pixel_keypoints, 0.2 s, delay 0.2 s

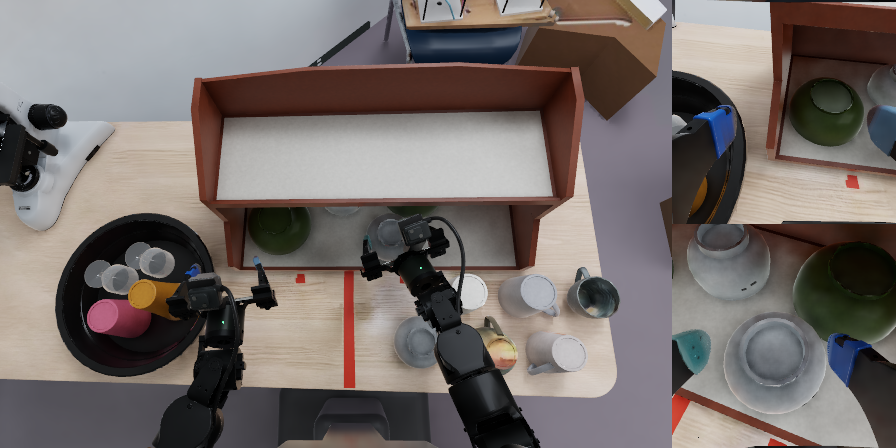R 106 16 780, -23 -56 80, 94 -33 4, 87. L -189 69 685, -12 -75 65, 99 -16 -1, 92. Camera 850, -6 -28 -96

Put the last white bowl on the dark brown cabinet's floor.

R586606423532556437589522432 L385656500424553500358568500
